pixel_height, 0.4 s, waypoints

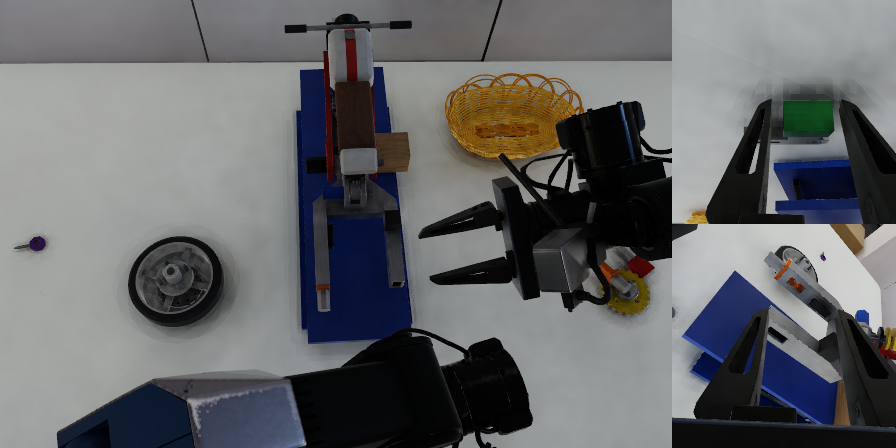R 97 523 230, -96 22 -15, -25 -63 73, 43. L 56 667 117, 1 97 22, -100 0 8, 43. Camera 684, 0 89 45, 100 0 0

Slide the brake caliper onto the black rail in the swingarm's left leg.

R439255160500500500501 L388405017499500500457
